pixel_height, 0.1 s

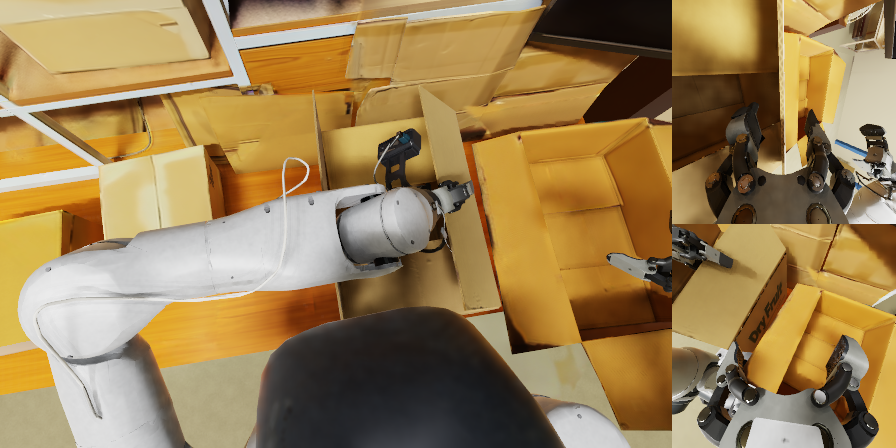R 446 527 135, -44 58 68, 84 1 54, 121. L 200 601 223, 59 68 44, 72 -69 10, 60. Camera 950, 0 96 27, 100 0 0

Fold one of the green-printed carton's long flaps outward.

R637232423 L453193353500500500501
